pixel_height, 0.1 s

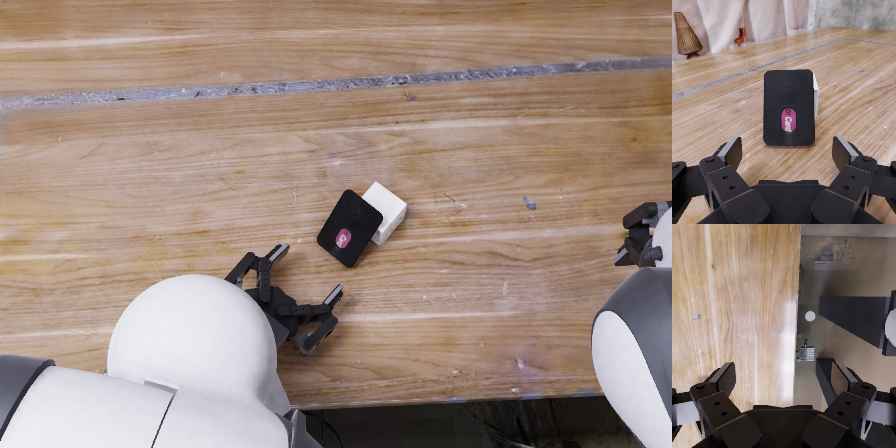R 278 698 190, 1 100 1, 8 1 -100, 85. L -34 958 308, 56 36 75, 79 6 -61, 80. Camera 1006, 0 93 36, 100 0 0

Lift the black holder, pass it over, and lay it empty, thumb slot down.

L319260041497507496501
